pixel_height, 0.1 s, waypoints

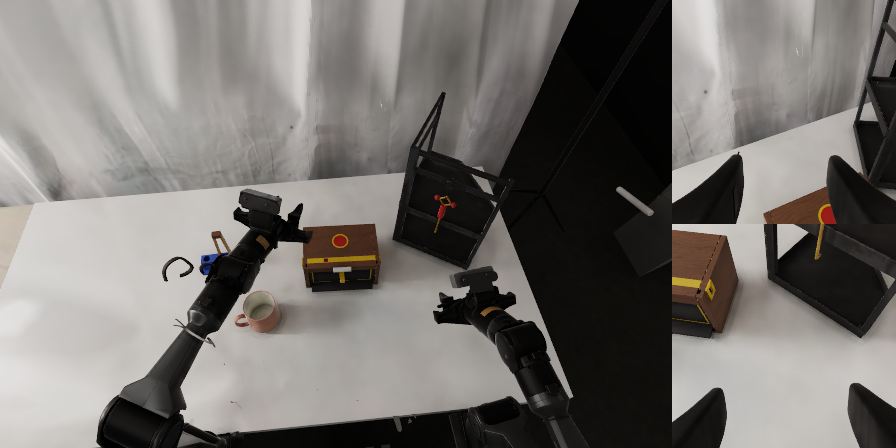R 251 813 374, -16 69 71, 97 -2 24, 71. L -112 696 524, 34 30 89, 93 2 -36, 50. Camera 1057, -1 82 57, 100 1 0

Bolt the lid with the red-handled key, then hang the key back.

R459294244499500500501 L268220356492492503501
